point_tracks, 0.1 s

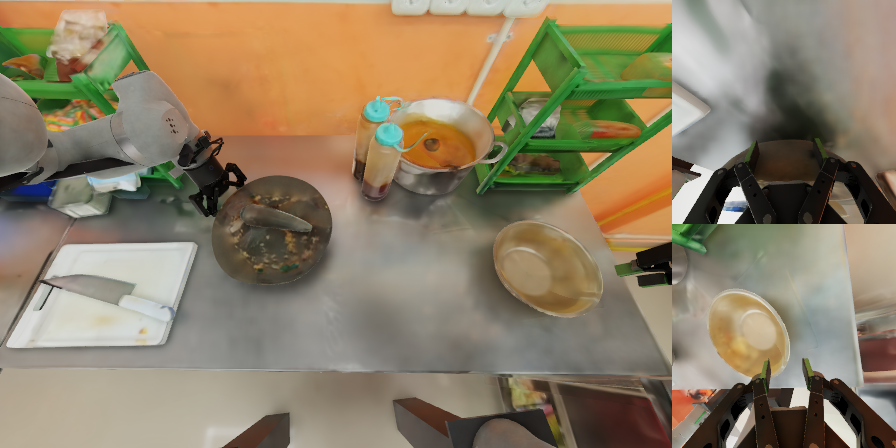R 608 104 511, -29 37 88, 90 42 12, 53. L -281 -43 696, 24 65 72, 50 -72 48, 87. Camera 628, -1 -49 -87
0: (733.4, 260.9, 0.405)
1: (620.2, 267.8, 0.506)
2: (647.3, 282.0, 0.515)
10: (208.6, 174.7, 0.609)
11: (247.8, 195.8, 0.722)
12: (221.1, 222.5, 0.671)

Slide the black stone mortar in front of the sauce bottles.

0: (733.2, 260.8, 0.405)
1: (620.1, 267.8, 0.506)
2: (647.2, 282.1, 0.515)
10: (212.7, 180.1, 0.584)
11: (256.3, 200.0, 0.691)
12: (230.2, 229.7, 0.642)
